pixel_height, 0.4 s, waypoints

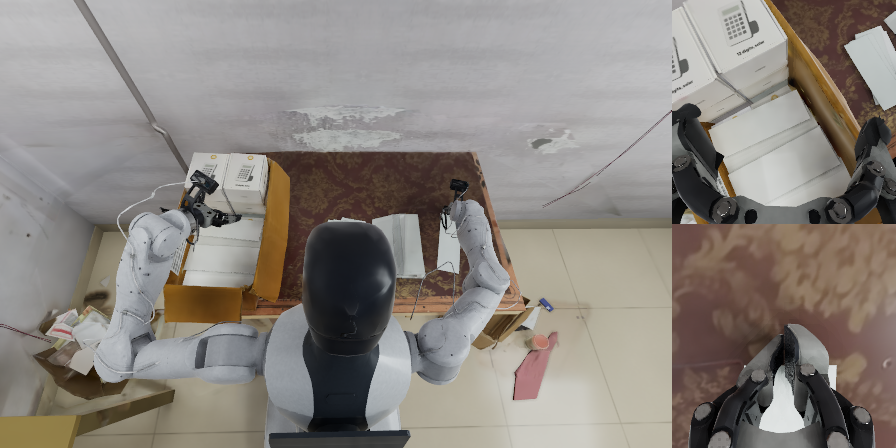R 520 1250 743, 13 81 57, 98 0 -22, 0. L -321 894 534, 39 60 69, 85 4 -52, 120. Camera 1267, 2 88 47, 100 -2 0

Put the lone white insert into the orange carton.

R451217014499500500501 L224206373
